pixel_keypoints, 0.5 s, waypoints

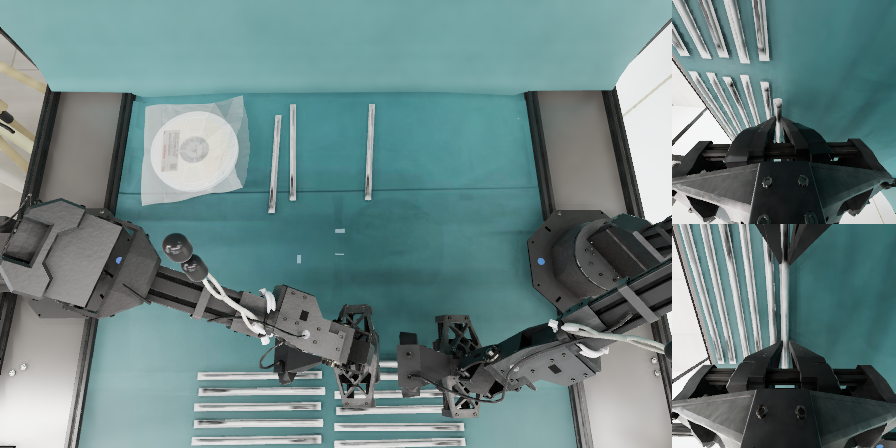R 174 244 735, -21 29 93, 0 -95 30, 7. L 55 238 723, 25 39 89, 0 -92 40, 7. Camera 796, -1 -29 -96

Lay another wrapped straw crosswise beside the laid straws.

R632706511599713511598694509 L515694528527695524527713527
